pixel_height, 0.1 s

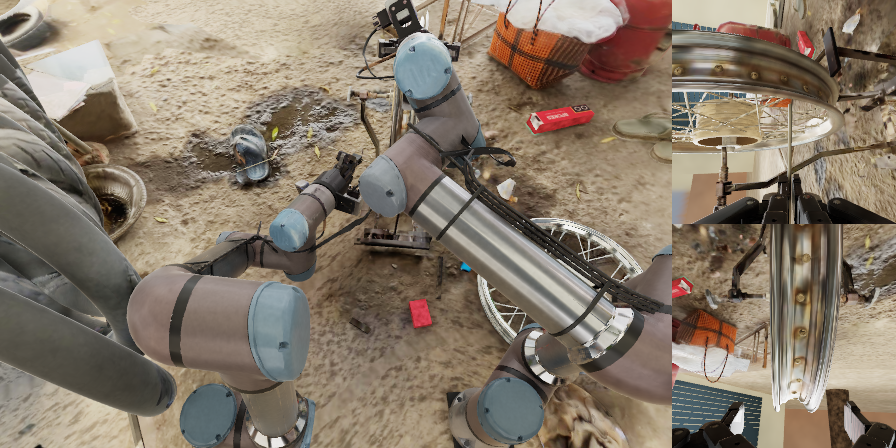R 162 489 728, 15 46 87, -99 4 15, 87. L 48 762 667, 47 24 85, -8 97 -23, 5. Camera 1092, 0 85 53, 100 0 0

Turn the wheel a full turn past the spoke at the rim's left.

R406108490482500504499 L355160331500500500495
